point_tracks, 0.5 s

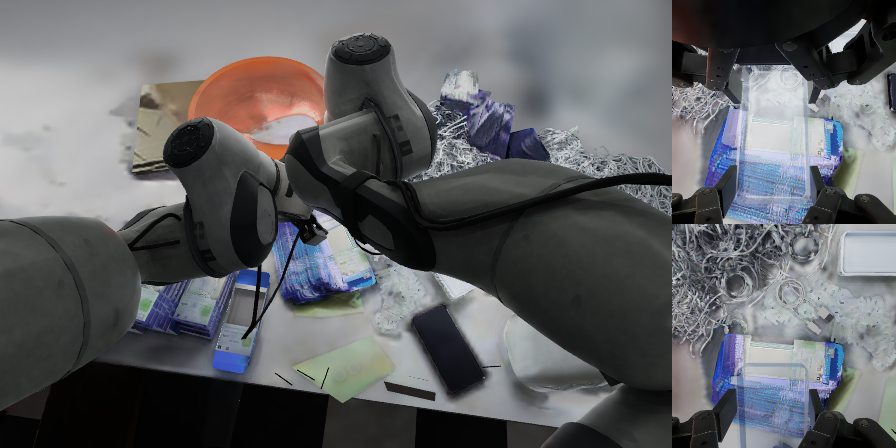R 27 -43 811, 0 47 89, 47 78 -41, 63. L -40 -8 801, 36 25 90, 47 78 -41, 63. Camera 898, 0 -46 -89
0: (352.2, 163.3, 0.705)
1: (339.7, 184.7, 0.828)
2: (361.3, 218.3, 0.794)
10: (283.4, 200.2, 0.693)
11: (324.3, 237.5, 0.784)
12: (304.2, 202.5, 0.817)

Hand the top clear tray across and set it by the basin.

0: (351.9, 163.6, 0.704)
1: (336.3, 180.3, 0.832)
2: (364.4, 223.8, 0.788)
10: (283.0, 200.2, 0.692)
11: (323.8, 237.7, 0.783)
12: (303.9, 203.1, 0.817)
